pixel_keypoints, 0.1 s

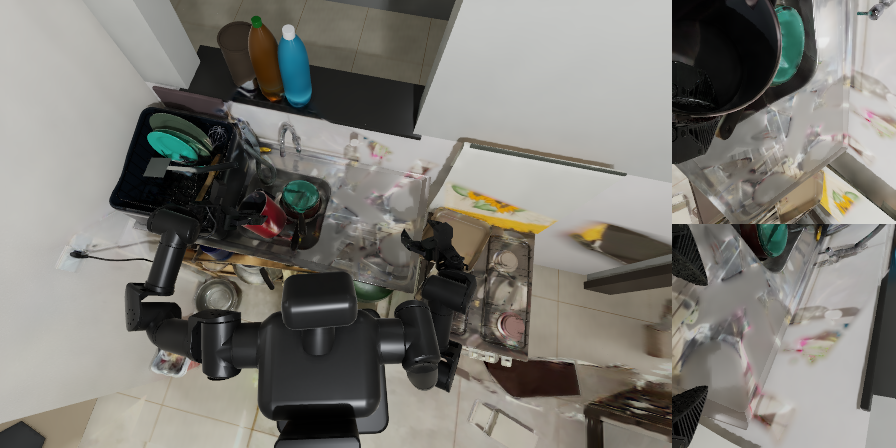R 277 -2 1165, -29 -55 78, 94 -32 12, 90. L -264 -24 1212, 74 -2 67, 60 45 -66, 7. Camera 1450, -1 -32 -95

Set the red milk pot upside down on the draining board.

R602524497572502496589491496 L398485480432487476430484471
